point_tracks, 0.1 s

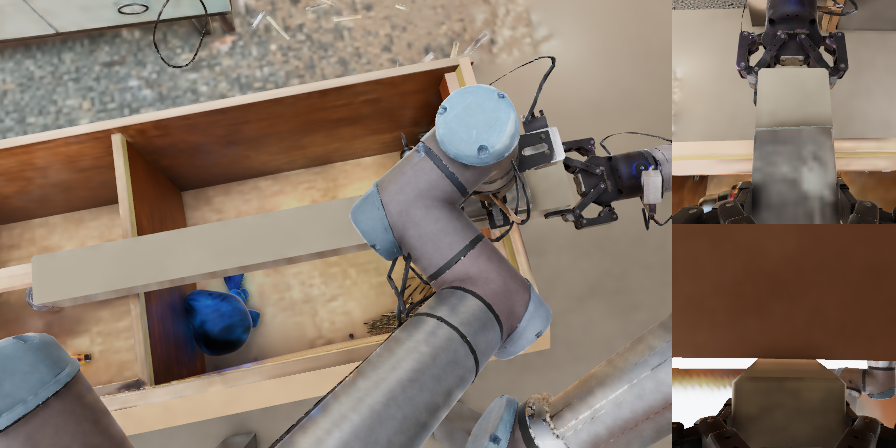R 335 -54 821, -98 18 0, 17 96 -22, 78. L 234 -49 764, 32 15 93, 18 96 -22, 68. Camera 1229, 0 -22 -98
0: (614.1, 178.0, 0.821)
1: (533.7, 163.1, 0.832)
2: (549.4, 219.9, 0.811)
10: (486.5, 172.0, 0.652)
11: (497.3, 219.1, 0.755)
12: (483.1, 164.4, 0.774)

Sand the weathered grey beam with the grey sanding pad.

0: (614.1, 178.0, 0.821)
1: (536.0, 171.5, 0.829)
2: (547.0, 211.3, 0.814)
10: (490.6, 172.2, 0.654)
11: (499.4, 213.1, 0.759)
12: (488.3, 170.9, 0.774)
